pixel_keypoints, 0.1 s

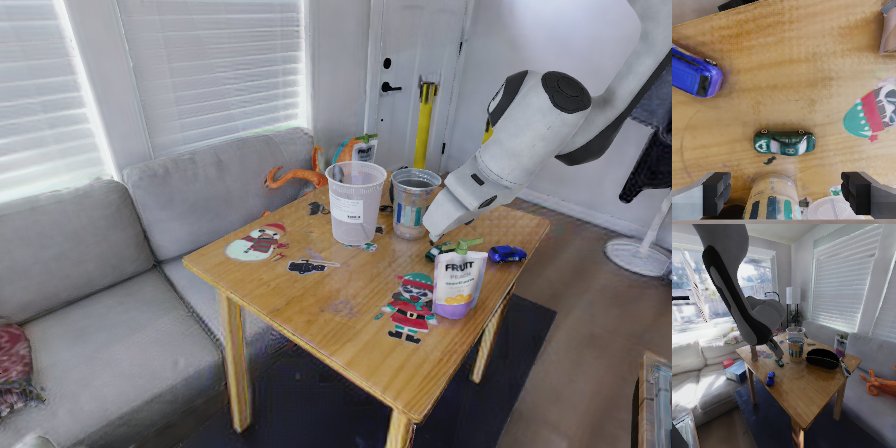R 211 3 693, -28 61 74, -78 31 -54, 78. Camera 431, 1 -86 -52

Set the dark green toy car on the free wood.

R644454538624505532591531535
